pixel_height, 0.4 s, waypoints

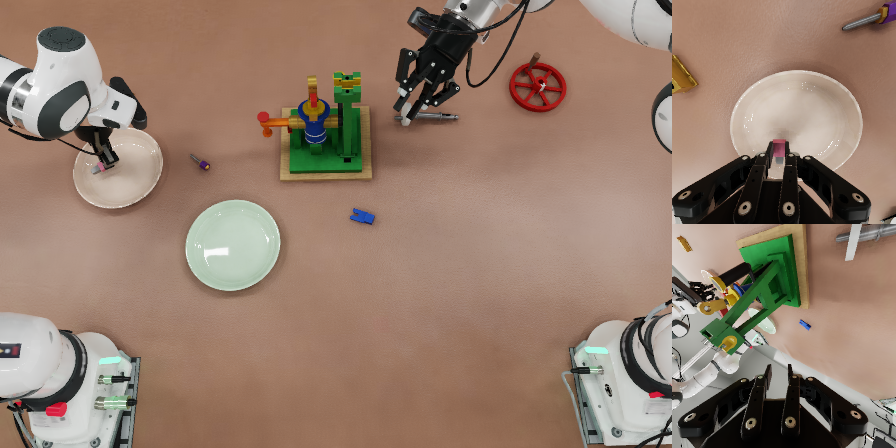R 116 820 509, -54 49 -69, 79 56 -23, 30. L -528 1001 498, -21 97 -14, 59 1 -81, 21. Camera 1039, -2 94 33, 100 2 0

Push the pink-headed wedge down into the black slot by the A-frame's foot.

R406109220500500500499 L100154069500500499479
